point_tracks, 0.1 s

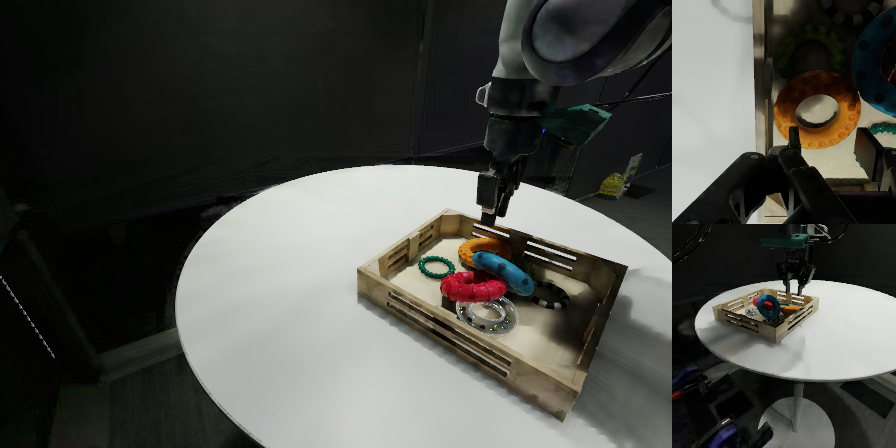R 271 -15 553, 3 87 48, -71 36 -60, 45. Camera 369, -4 -87 -49
0: (510.2, 145.4, 0.495)
1: (502.0, 208.7, 0.572)
2: (486.1, 221.8, 0.533)

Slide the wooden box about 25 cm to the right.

0: (533.0, 143.6, 0.494)
1: (521.3, 206.9, 0.572)
2: (507.9, 219.3, 0.536)
